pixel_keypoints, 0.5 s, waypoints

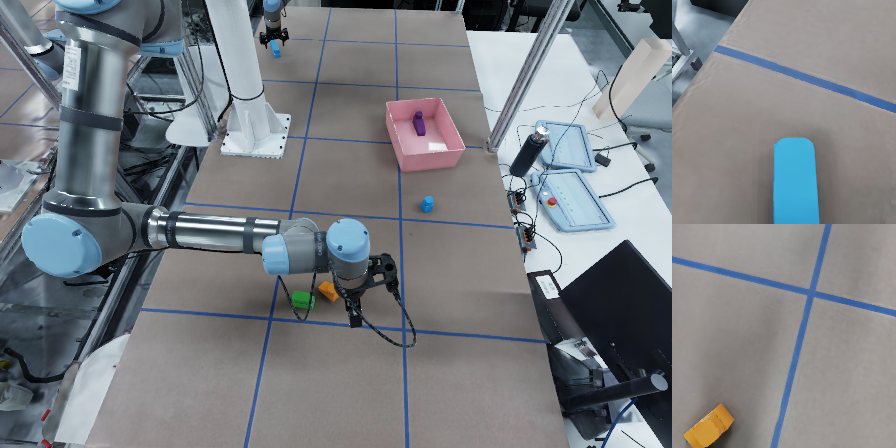R 38 200 866, 5 57 82, 15 81 -57, 88. L -327 -949 1847, -13 18 98, 95 -25 17, 87. Camera 1021, 0 -56 -83

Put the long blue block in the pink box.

L438214507444237504434239509
